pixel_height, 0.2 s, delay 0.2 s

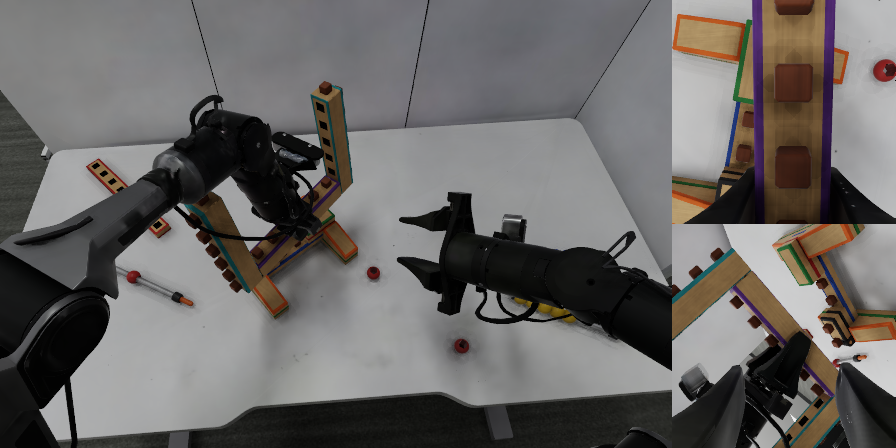R 91 482 284, -62 56 56, -6 67 -74, 46. L -75 560 359, 20 98 9, 78 -10 -61, 31. Camera 704, -1 84 54, 100 1 0

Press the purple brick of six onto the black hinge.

R370251192546480470501 L285228113507523511469
